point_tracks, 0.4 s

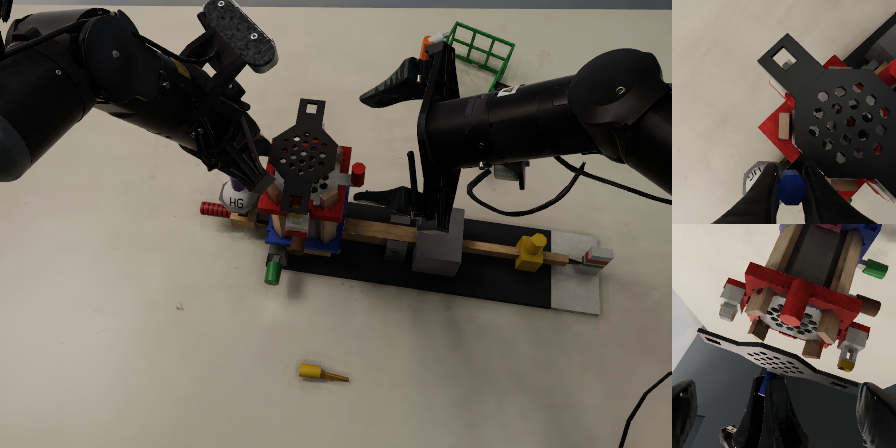R 36 -70 569, -74 5 67, -7 99 -15, 90. L -83 -84 598, 38 11 92, 61 71 -34, 14. Camera 705, 1 -44 -90
0: (491.2, 129.0, 0.489)
1: (377.5, 92.6, 0.577)
2: (370.5, 206.4, 0.561)
10: (174.8, 102.6, 0.488)
11: (261.2, 150.2, 0.592)
12: (241.8, 127.5, 0.603)

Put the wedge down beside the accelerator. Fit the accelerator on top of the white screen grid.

0: (491.2, 129.7, 0.489)
1: (377.0, 94.0, 0.577)
2: (370.5, 207.4, 0.561)
10: (179.2, 107.6, 0.492)
11: (259.7, 149.9, 0.599)
12: (248.3, 136.3, 0.606)
